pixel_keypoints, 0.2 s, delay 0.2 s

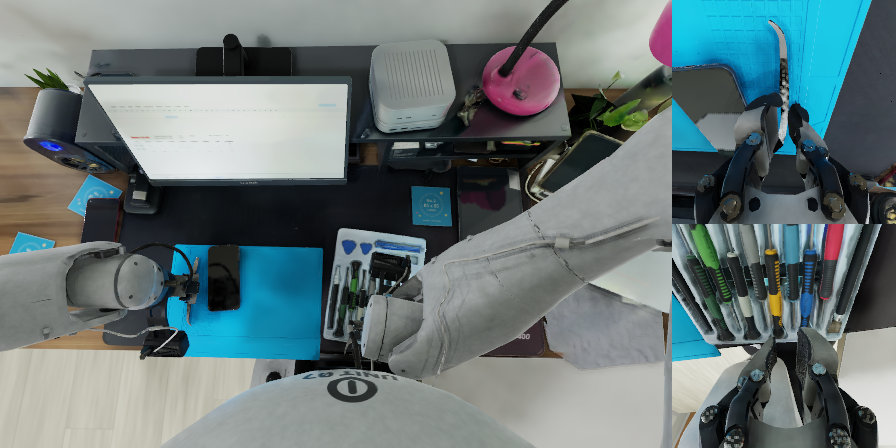R 89 194 670, 2 24 97, 99 16 -5, 19. L -304 134 735, 5 23 97, -100 1 5, 6. Camera 757, -2 -23 -97

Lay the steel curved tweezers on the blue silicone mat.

R549657499533651499550655499 L325590507351594506360595506
